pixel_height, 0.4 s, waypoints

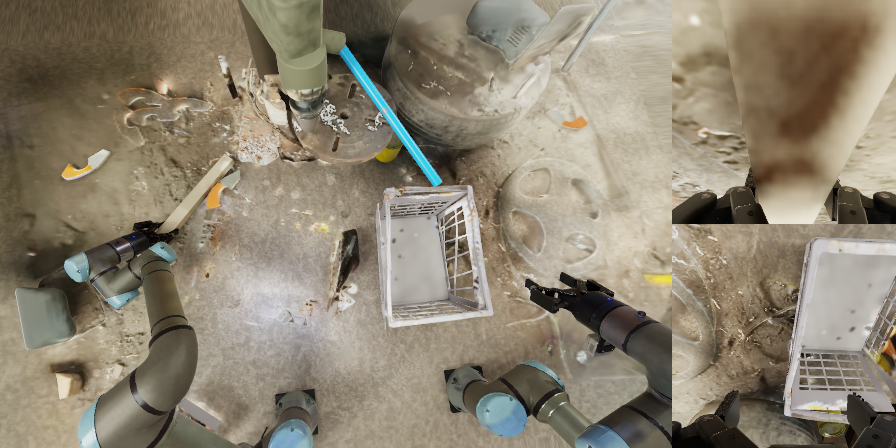R 542 677 13, -7 87 49, -99 0 -14, 87. L -565 1087 210, 38 75 55, -82 0 57, 50. Camera 1113, 5 98 21, 100 -6 0

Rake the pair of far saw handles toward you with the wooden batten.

L174233026500508500459
